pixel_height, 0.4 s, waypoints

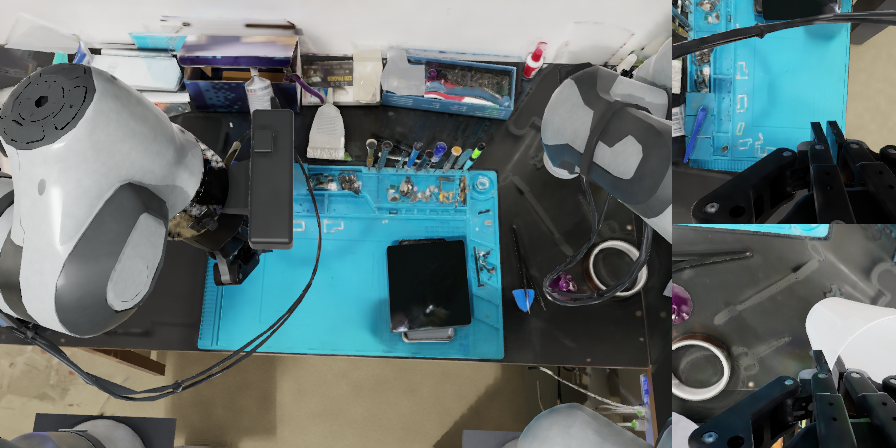R 354 805 358, 0 99 12, -2 -12 99, 5. L -85 689 198, 29 96 0, 1 0 -100, 7. Camera 963, 0 95 30, 100 0 0

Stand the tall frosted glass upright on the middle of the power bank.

R596150181501500500495 L260243274500500500499
